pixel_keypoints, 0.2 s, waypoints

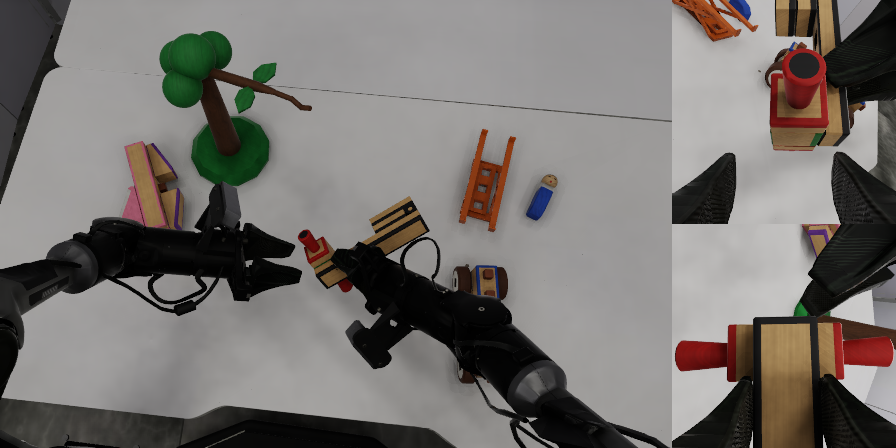R 16 57 729, -63 -26 73, -46 -63 -62, 31. L -66 52 748, 92 11 38, 24 59 -77, 49. Camera 870, 0 -35 -94

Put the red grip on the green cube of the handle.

R577613504519579500506553511 L341522470440540484424487480
